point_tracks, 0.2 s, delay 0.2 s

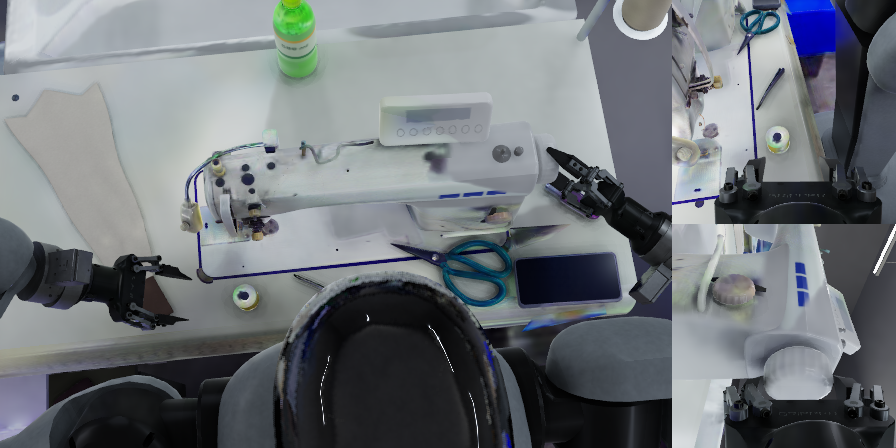R 300 -94 1141, -81 -58 8, 1 -16 -99, 72. L -221 109 1157, 66 21 72, -4 97 -25, 58. Camera 1259, 0 -25 -97
0: (613.8, 207.5, 1.131)
1: (535.7, 166.5, 1.186)
2: (553.2, 151.0, 1.096)
10: (114.1, 286.1, 1.071)
11: (182.7, 325.6, 1.148)
12: (187.4, 272.5, 1.167)

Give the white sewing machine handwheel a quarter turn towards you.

0: (614.6, 208.2, 1.131)
1: (534.5, 169.4, 1.198)
2: (555.6, 149.6, 1.086)
